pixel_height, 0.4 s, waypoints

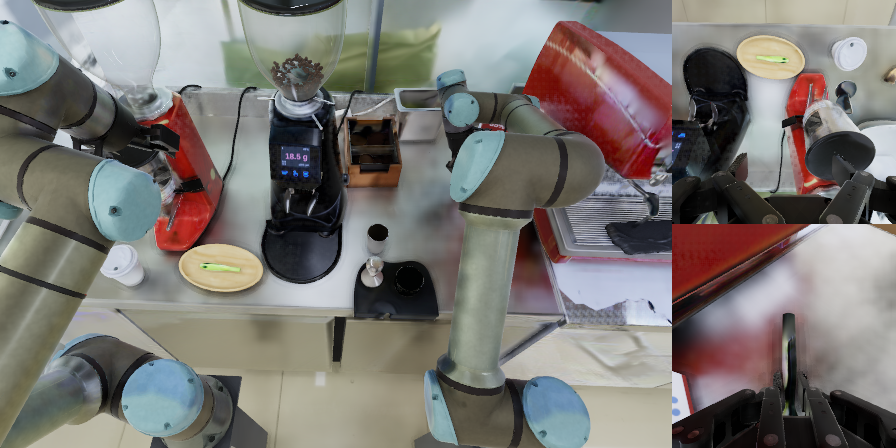R 419 906 771, 33 86 -39, -75 -1 -66, 21. L -325 517 496, 1 89 45, -100 0 2, 87. Camera 934, 2 83 55, 100 -2 0

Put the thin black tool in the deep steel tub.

R473168079501500500479
